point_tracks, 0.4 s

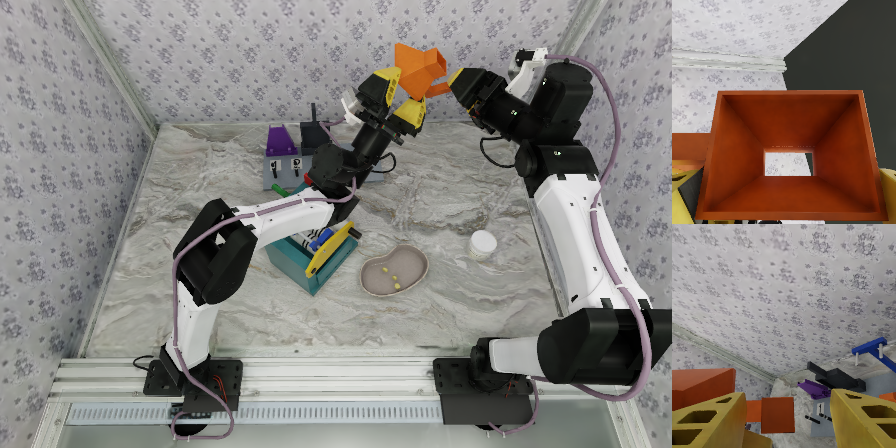R 220 -246 653, -54 -64 54, 59 16 79, 41. L 121 -233 620, 53 -81 -26, -61 -15 -78, 82. Camera 855, -1 -50 -86
0: (513.2, 118.8, 0.588)
1: (453.2, 77.9, 0.629)
2: (464.5, 93.7, 0.678)
10: (368.1, 147.5, 0.652)
11: (392.3, 72.3, 0.581)
12: (420.1, 98.9, 0.660)

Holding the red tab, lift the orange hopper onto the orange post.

0: (513.0, 118.8, 0.589)
1: (453.5, 79.0, 0.632)
2: (463.7, 93.2, 0.676)
10: (368.1, 147.5, 0.652)
11: (398.5, 78.2, 0.597)
12: (415.1, 94.1, 0.644)
